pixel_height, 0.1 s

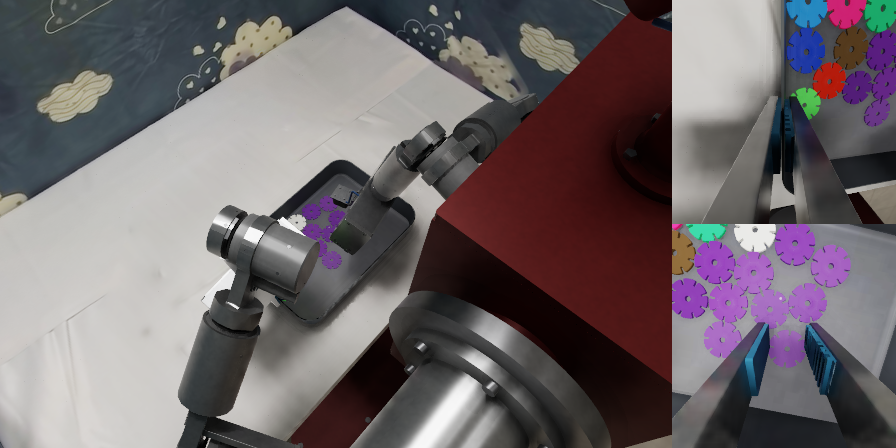R 22 740 430, -26 95 16, 51 -1 86, 29. L -91 731 307, 5 98 19, 66 -17 73, 2. Camera 761, 0 86 51, 100 0 0

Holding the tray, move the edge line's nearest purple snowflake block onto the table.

R346209047500502500496 L275296030500500500498
